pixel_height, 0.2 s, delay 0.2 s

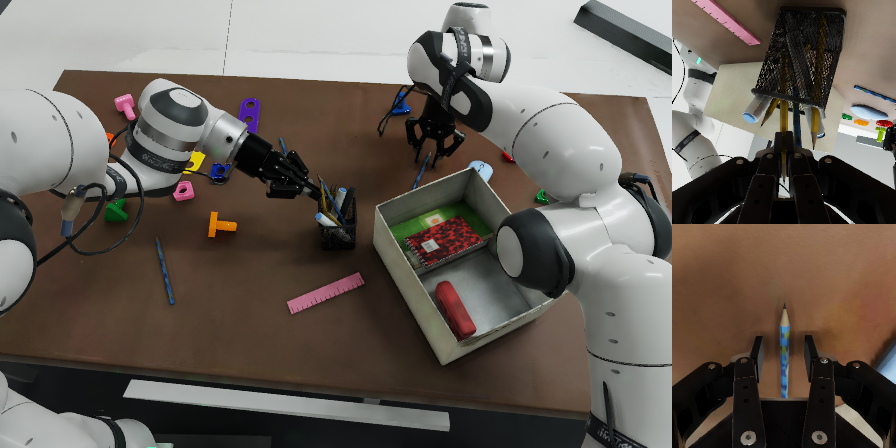R 197 834 668, -13 94 -30, 90 -1 -43, 38. L -54 705 488, 84 42 -34, 23 28 93, 6. Camera 847, -2 86 51, 100 2 0

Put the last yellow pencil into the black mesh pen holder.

R426161009500500500496 L316194142500500500494
